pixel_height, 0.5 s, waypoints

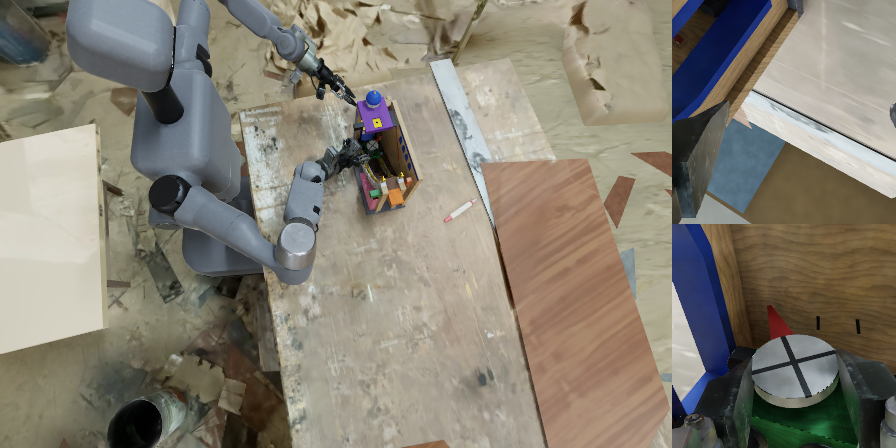R 139 989 571, 74 35 57, 62 -3 -79, 43. L 78 963 748, 76 58 -29, -5 50 86, 79. Camera 1088, 1 96 26, 100 -1 0

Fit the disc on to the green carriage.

R371146099500519500457 L355101125
